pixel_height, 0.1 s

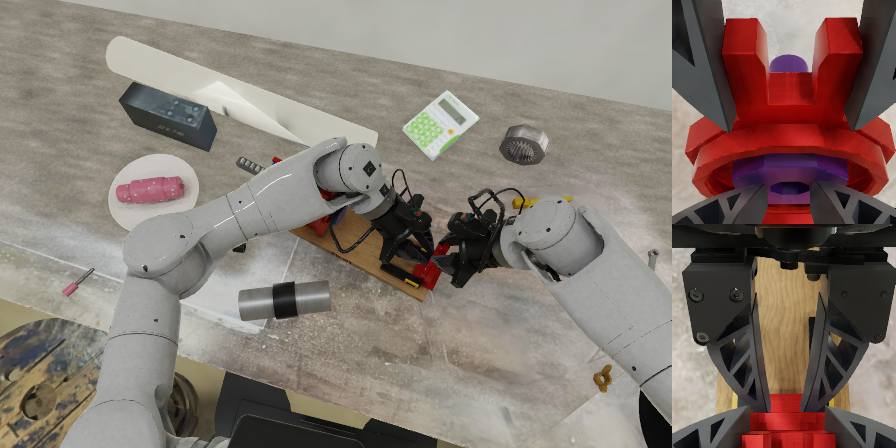R 198 805 282, -44 87 24, 49 0 87, 32. L 176 858 296, 62 71 -34, -48 0 -88, 28. Camera 965, 0 92 39, 100 0 0

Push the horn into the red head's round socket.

R445253160500500500468 L429256108500500500499
